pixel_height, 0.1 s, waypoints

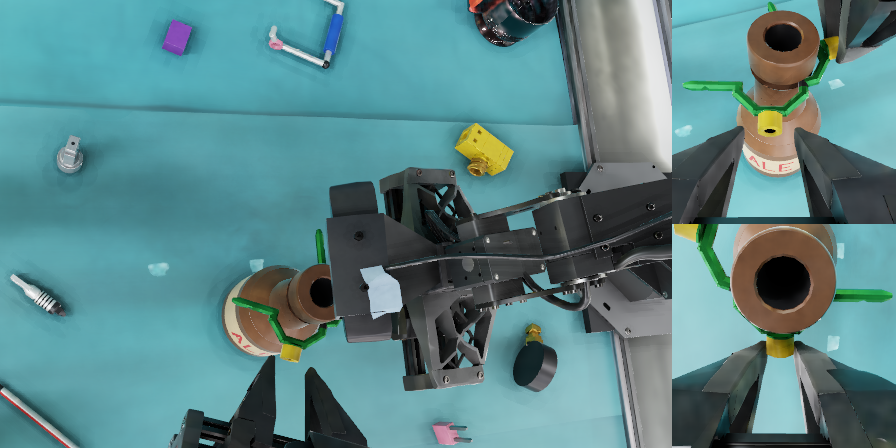R 244 543 85, -19 98 -3, -11 1 99, 13. L 180 534 21, 22 50 83, 97 -2 -25, 27. Camera 696, 36 90 23, 93 -37 0

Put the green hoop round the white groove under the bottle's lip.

R366294154500501500487 L290363151501500502499
